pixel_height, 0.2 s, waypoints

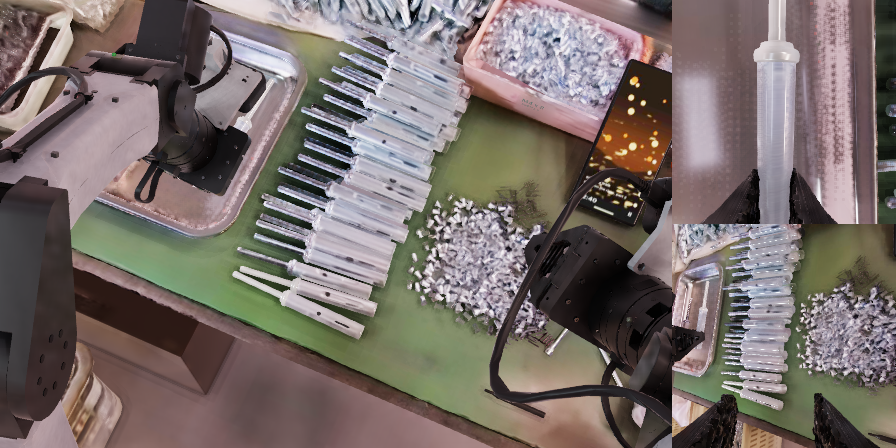R 170 599 235, -29 68 67, 79 57 -24, 40. L -127 776 413, 15 96 26, 88 -1 -47, 15. Camera 813, 0 91 41, 100 0 0

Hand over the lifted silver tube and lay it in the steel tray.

R540285189489498505501 L215172022496499504485
